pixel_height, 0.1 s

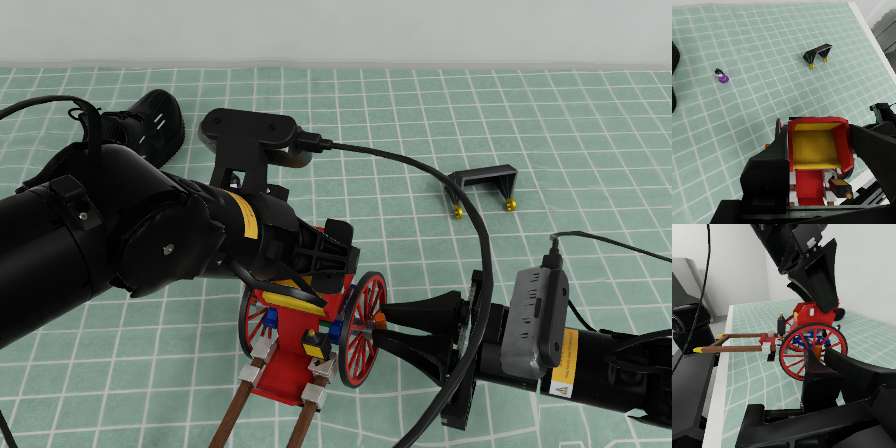R 51 426 230, -92 21 32, 34 3 94, 20. L -26 376 278, 36 80 48, 91 -20 -36, 72. Camera 577, 0 77 63, 100 -1 0

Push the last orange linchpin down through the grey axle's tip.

R390324154501500501503 L305250201500500500459
